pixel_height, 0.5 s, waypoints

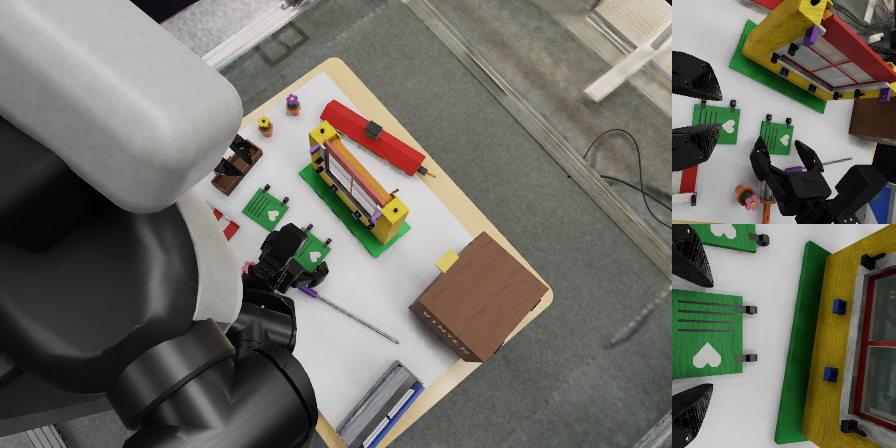R -62 1134 233, 38 79 48, 78 0 -62, 92. L -187 969 368, 55 77 -32, -49 0 -87, 22. Camera 1142, 0 97 25, 100 0 0

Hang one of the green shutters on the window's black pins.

R309247003501500501460 L243166173500500500499
